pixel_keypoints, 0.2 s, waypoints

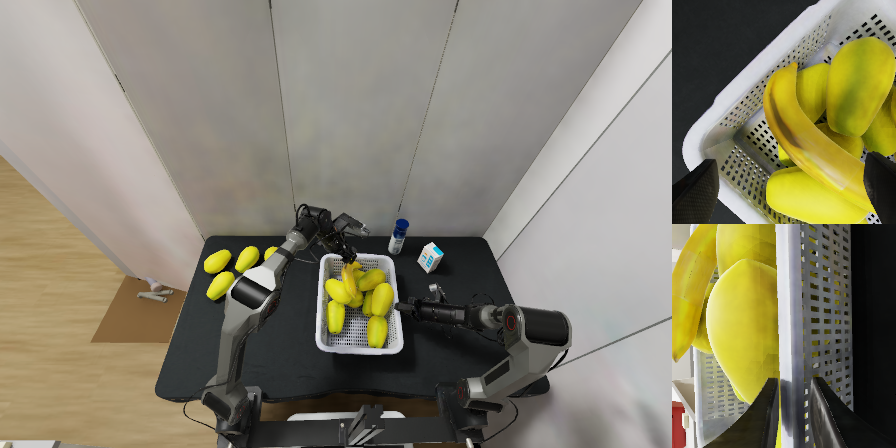R 205 268 924, -79 5 61, 53 56 63, 14. L 19 96 935, 31 51 80, 71 44 -55, 82. Camera 977, 3 -64 -76

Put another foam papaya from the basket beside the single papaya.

R601632501562622505565627498 L504521496527563487505533500
